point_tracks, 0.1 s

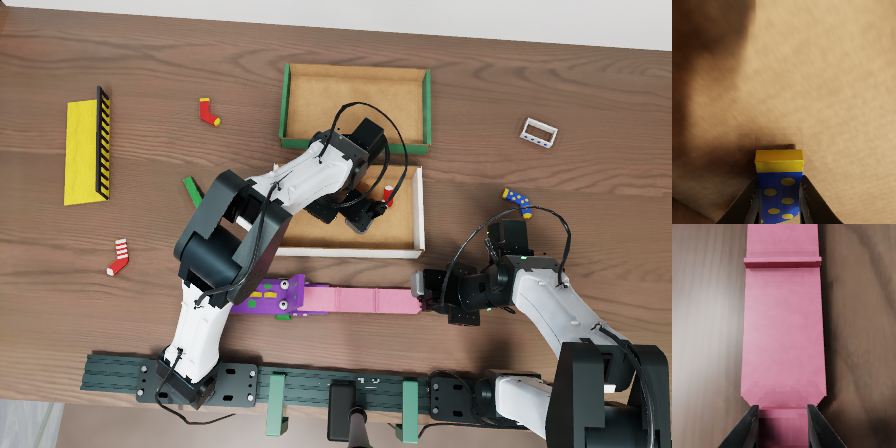R 164 137 894, -63 23 74, 3 -95 32, 22. L -26 -42 965, -18 20 96, -53 80 -26, 18. Camera 925, 1 -31 -95
0: (483.2, 291.4, 0.804)
1: (427.2, 311.8, 0.887)
2: (426.4, 288.7, 0.900)
10: (333.2, 185.7, 0.850)
11: (317.2, 210.4, 0.960)
12: (327.8, 194.9, 0.970)

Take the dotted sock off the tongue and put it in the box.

0: (483.2, 291.3, 0.805)
1: (427.0, 305.7, 0.891)
2: (426.7, 294.6, 0.897)
10: (331.3, 186.1, 0.856)
11: (316.9, 206.6, 0.968)
12: (322.4, 198.5, 0.974)
